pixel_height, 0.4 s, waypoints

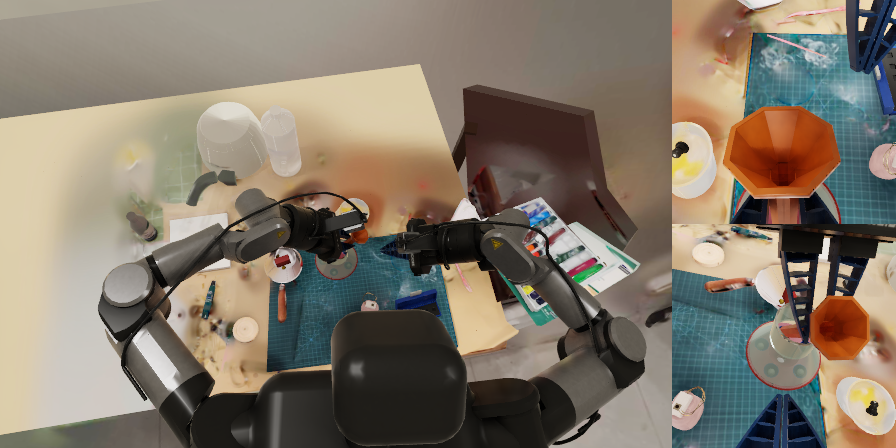R 108 999 362, -76 63 12, -7 -26 96, 1. L 22 1027 393, 63 76 15, 19 3 -98, 16. Camera 1217, -1 92 39, 100 1 0

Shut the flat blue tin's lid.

R397260177514456467501 L360234231500500500484
